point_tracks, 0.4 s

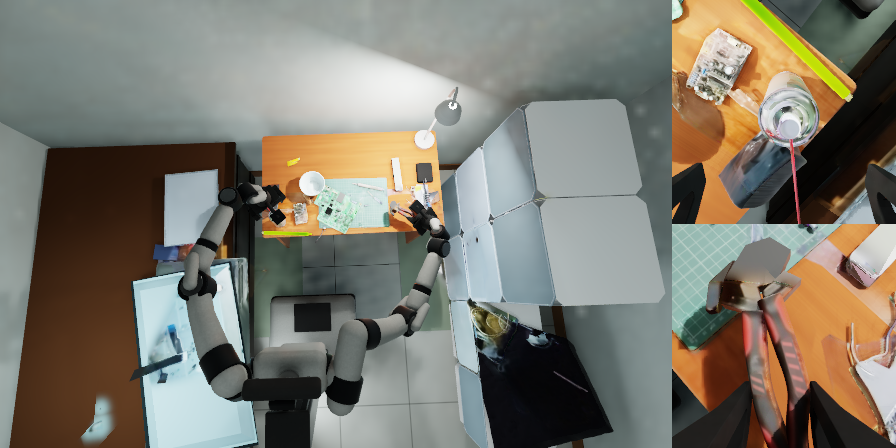R 308 -34 1427, -48 -27 84, 66 -74 14, 32. L -245 -58 1305, 11 32 94, -76 64 -13, 89. Camera 1465, 0 -19 -98
0: (431.9, 223.6, 1.327)
1: (407.1, 220.4, 1.424)
2: (415.2, 211.1, 1.431)
10: (260.6, 196.1, 1.192)
11: (259.1, 217.8, 1.298)
12: (282.0, 199.5, 1.312)

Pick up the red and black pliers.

0: (403.8, 212.5, 1.286)
1: (382.3, 208.0, 1.384)
2: (384.8, 203.7, 1.385)
10: (260.6, 196.0, 1.192)
11: (258.9, 217.9, 1.298)
12: (282.0, 199.3, 1.312)
